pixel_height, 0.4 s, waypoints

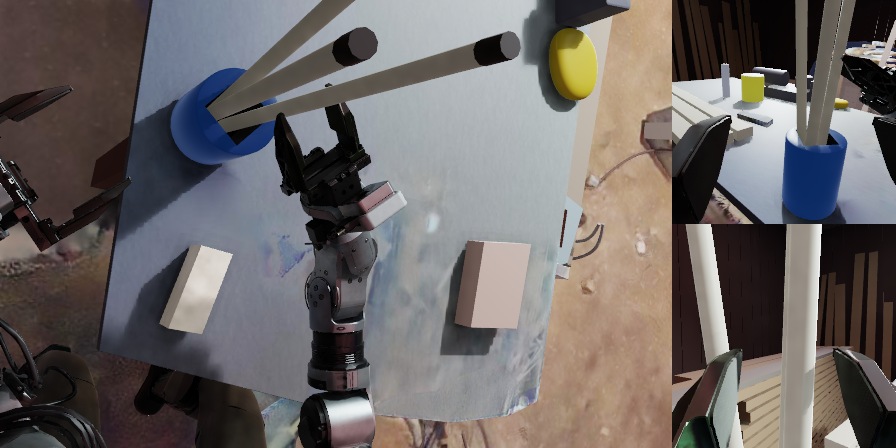R 251 568 112, -47 -48 74, 83 4 55, 50. L 69 596 75, 83 -21 52, 52 -4 -85, 81. Camera 789, 44 90 1, 90 -44 0

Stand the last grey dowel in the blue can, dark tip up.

R344173239504498500501 L091142193500500500501
